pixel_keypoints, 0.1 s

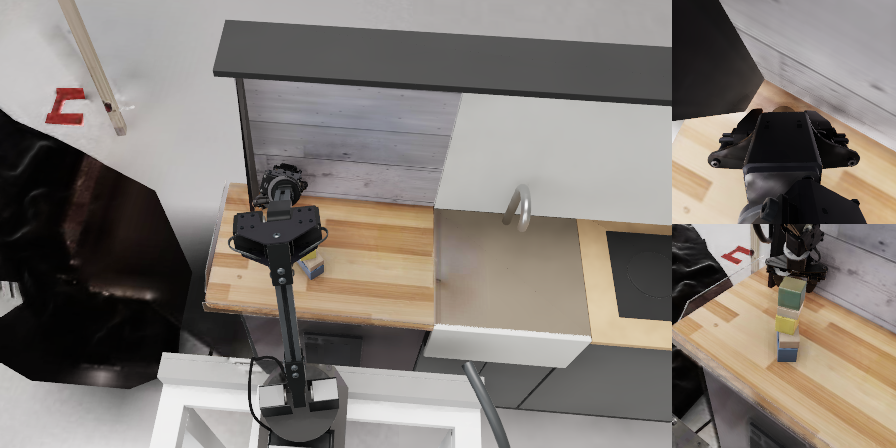R -105 -45 1152, -17 15 97, 92 -34 21, 40. Camera 995, 0 -51 -86

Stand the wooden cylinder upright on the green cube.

R449446505429473505456457504
